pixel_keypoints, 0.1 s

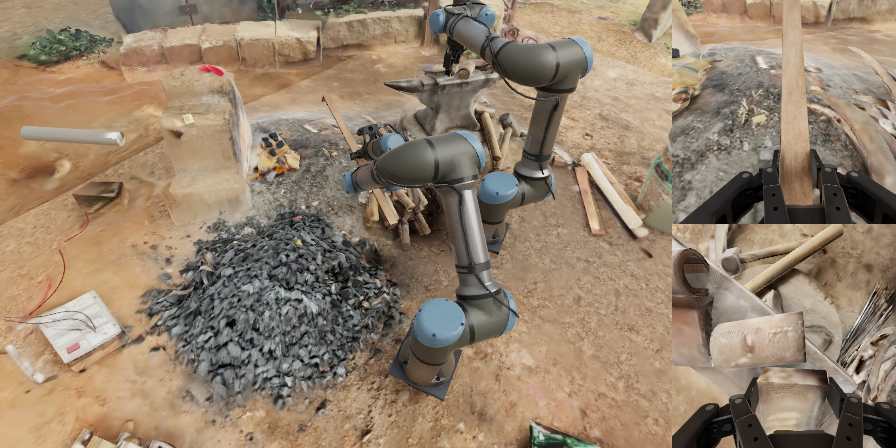R 475 -634 1727, 7 62 78, -56 67 -48, 74. L 89 -280 1699, -33 -6 94, 90 -30 30, 36. Camera 1289, 0 -70 -71

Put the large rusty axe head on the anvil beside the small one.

R619228500621261502609280498 L534392503524396499520398506
